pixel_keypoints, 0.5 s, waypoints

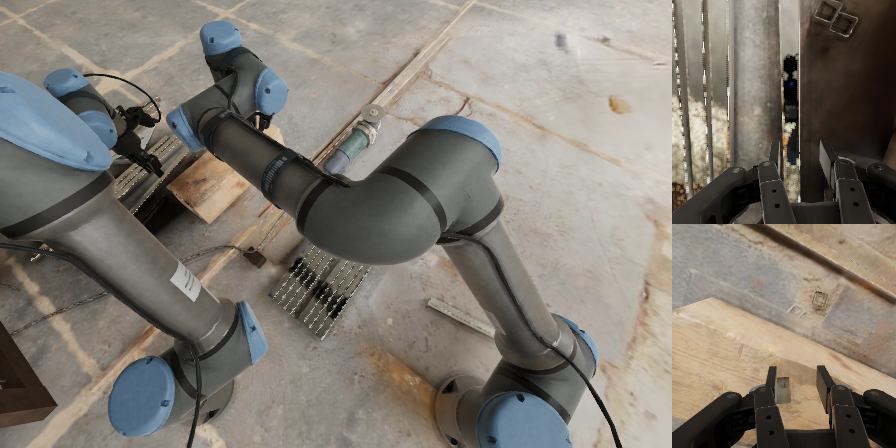R -253 -225 799, -10 43 90, -17 88 -44, 36. L -576 -167 869, 5 46 89, 91 35 -23, 37. Camera 734, -5 -45 -89

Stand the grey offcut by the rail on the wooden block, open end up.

R429380509440409511428432510 L263420381304463398291455396
